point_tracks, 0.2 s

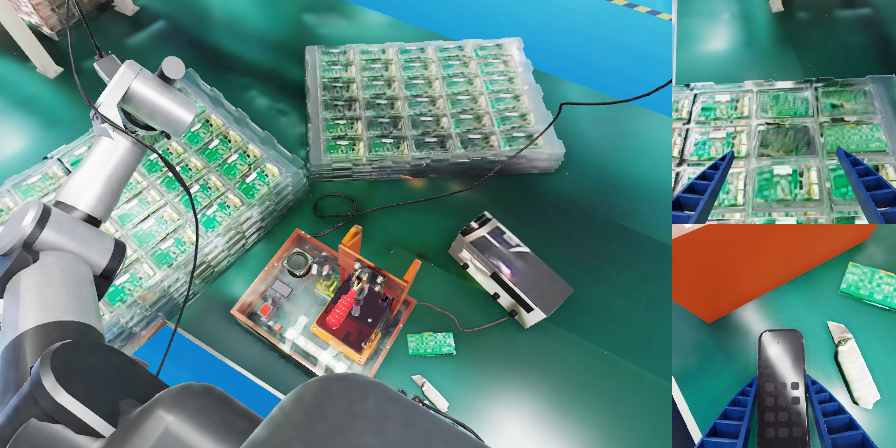R 145 395 814, -26 -7 96, 89 -40 21, 46. L -428 -223 877, -51 -11 85, 70 -63 33, 101. Camera 917, 0 -47 -88
0: (438.8, 459.3, 0.698)
1: (394.3, 430.1, 0.807)
2: (422.5, 413.6, 0.821)
10: (142.9, 113.4, 0.775)
11: (160.8, 105.2, 0.898)
12: (112.4, 136.1, 0.857)

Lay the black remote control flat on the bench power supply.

0: (438.8, 459.3, 0.699)
1: (395.9, 429.1, 0.808)
2: (420.9, 414.5, 0.820)
10: (142.9, 113.2, 0.775)
11: (161.0, 104.9, 0.898)
12: (112.1, 136.1, 0.857)
